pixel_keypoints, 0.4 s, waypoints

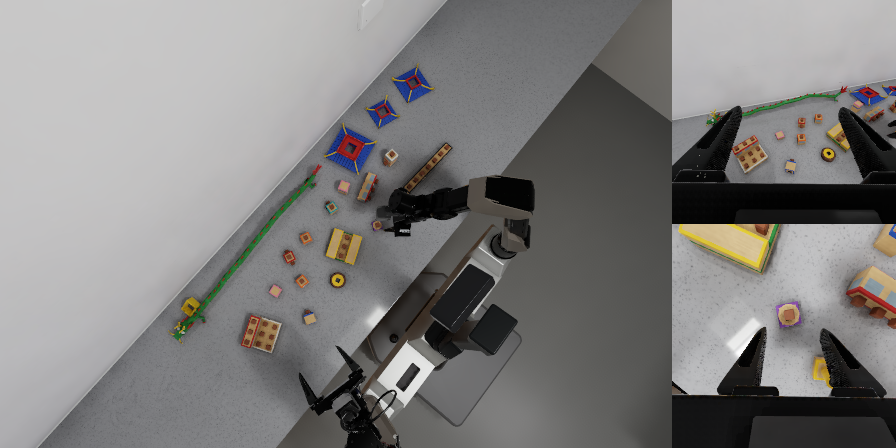R 160 -10 1249, -50 18 85, -5 -98 18, 56. L -34 314 884, -58 -78 25, 81 -56 14, 99. Camera 1303, 0 -17 -99

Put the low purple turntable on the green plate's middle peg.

R571481511551514509545485508
